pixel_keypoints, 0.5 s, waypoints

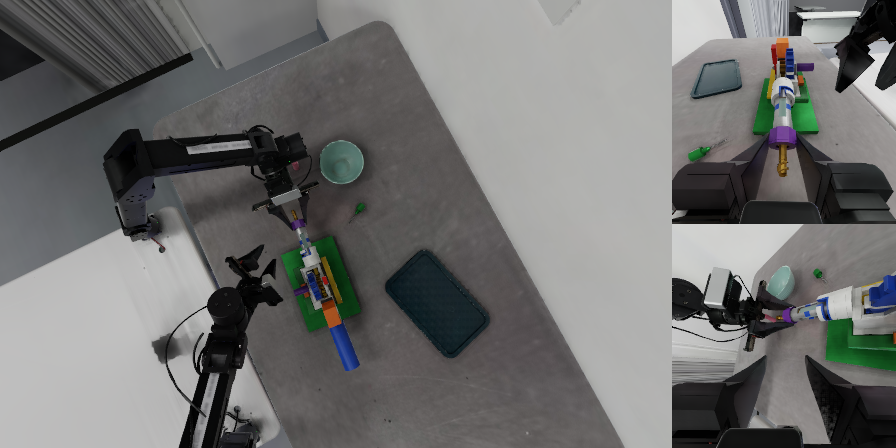R -165 76 791, 25 -71 66, 40 69 60, 50. L -97 -3 848, 32 85 42, -93 36 -2, 33. Camera 936, 0 -11 -99

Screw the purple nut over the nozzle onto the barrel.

R409613500422531497439562503 L440438491458501498466497494
